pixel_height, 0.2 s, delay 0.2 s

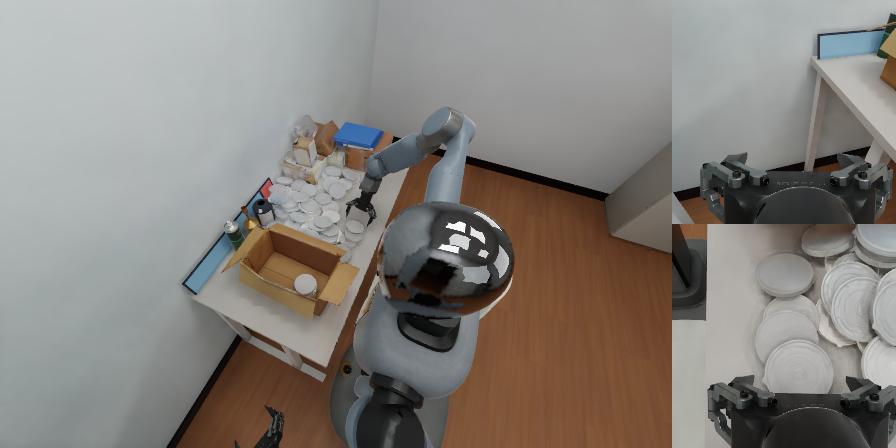R 96 1023 772, -25 93 -27, -86 -8 51, 103. L -240 958 20, -62 57 53, 64 -1 77, 103. Camera 1071, 0 80 60, 100 0 0

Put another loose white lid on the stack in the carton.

R356225031500500500501
